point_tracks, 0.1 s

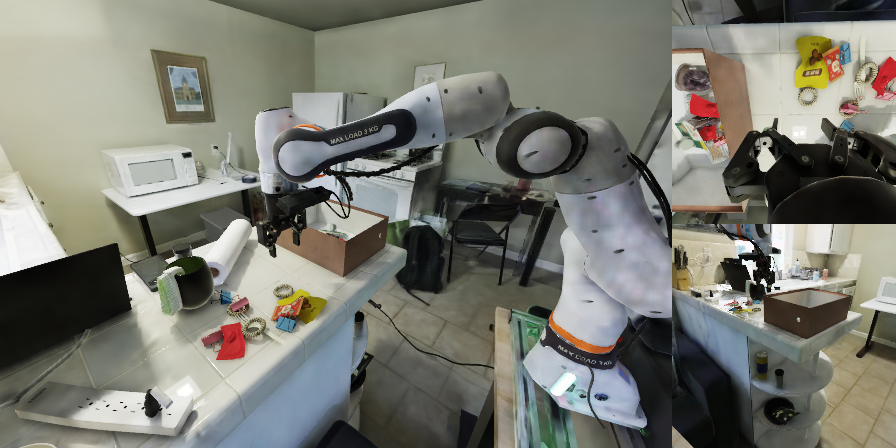R -136 68 708, -2 91 42, -65 32 -70, 76. Camera 471, 2 -91 -42
0: (282.1, 207.6, 0.658)
1: (298.5, 242.8, 0.742)
2: (270.7, 256.4, 0.675)

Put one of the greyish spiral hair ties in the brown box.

0: (279.7, 212.9, 0.639)
1: (297.0, 249.1, 0.721)
2: (266.9, 262.4, 0.658)
